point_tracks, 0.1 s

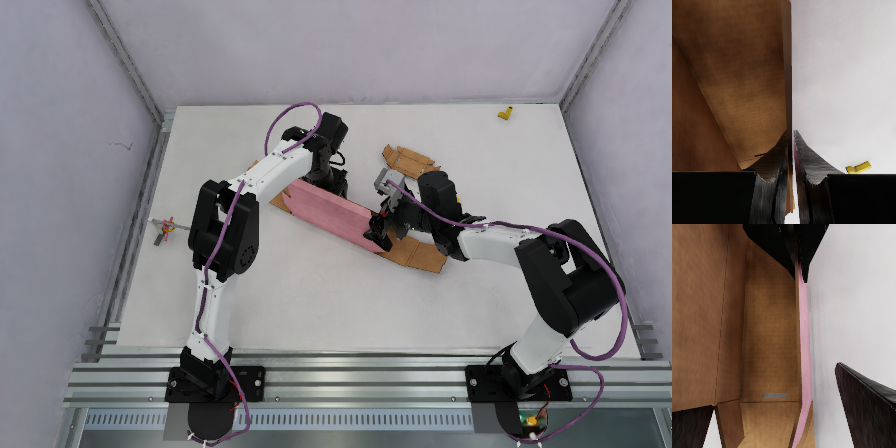R 89 -11 1003, -77 -16 62, 48 -78 40, 85. L 10 -58 1055, 14 30 95, 46 -86 20, 2. Camera 946, -4 -50 -87
0: (422.6, 227.6, 0.929)
1: (364.8, 237.5, 0.982)
2: (385.4, 201.5, 1.024)
10: (333.2, 179.9, 0.941)
11: (342.5, 195.6, 1.057)
12: (338.2, 203.6, 1.052)

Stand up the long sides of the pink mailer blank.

0: (423.2, 229.4, 0.931)
1: (366.0, 240.3, 0.985)
2: (386.3, 204.4, 1.029)
10: (333.4, 179.8, 0.939)
11: (342.7, 196.0, 1.055)
12: (338.8, 203.2, 1.050)
